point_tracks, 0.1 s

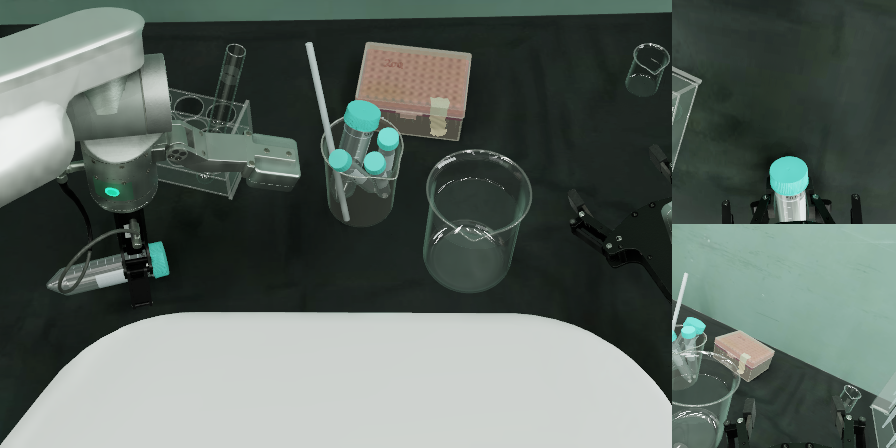R 242 -35 862, -34 -72 61, 87 -48 -7, 71. L -190 37 960, -10 52 85, 25 84 -48, 27. Camera 839, 0 -57 -82
0: (698.3, 289.8, 0.790)
1: (572.3, 209.0, 0.866)
2: (667.7, 157.7, 0.859)
10: (126.7, 194.1, 0.859)
11: (140.3, 284.1, 0.949)
12: (132.8, 241.7, 0.972)

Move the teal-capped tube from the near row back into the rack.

0: (698.0, 289.7, 0.789)
1: (572.0, 208.9, 0.866)
2: (667.5, 157.6, 0.859)
10: (104.7, 173.4, 0.829)
11: (132.5, 259.1, 0.926)
12: (125.4, 225.3, 0.943)
